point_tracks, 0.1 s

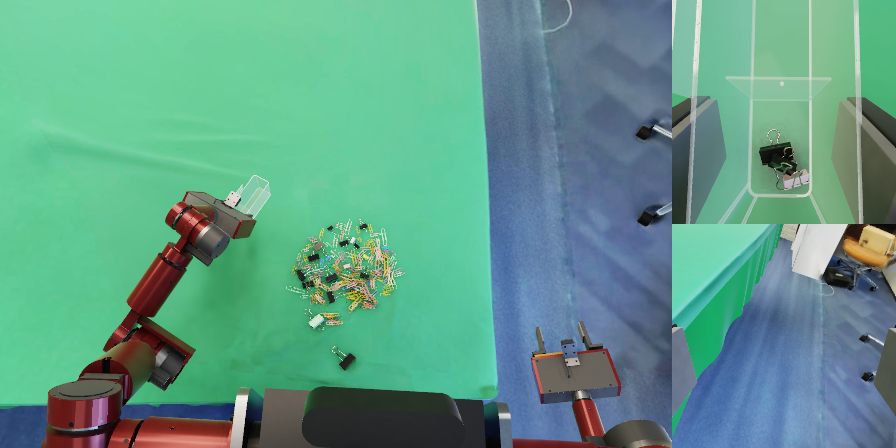R 485 235 1168, 3 -70 71, 96 -18 -21, 78. L -241 -24 1328, 25 -3 97, 86 46 -21, 44. Camera 1262, 0 -40 -92
0: (576.5, 383.4, 1.083)
1: (536.9, 335.7, 1.178)
2: (584.4, 329.6, 1.158)
10: (215.4, 214.8, 1.212)
11: (248.8, 220.3, 1.322)
12: (227.2, 208.4, 1.335)

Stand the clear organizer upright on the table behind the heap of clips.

10: (214.5, 212.8, 1.203)
11: (247.2, 217.9, 1.313)
12: (227.6, 207.1, 1.325)
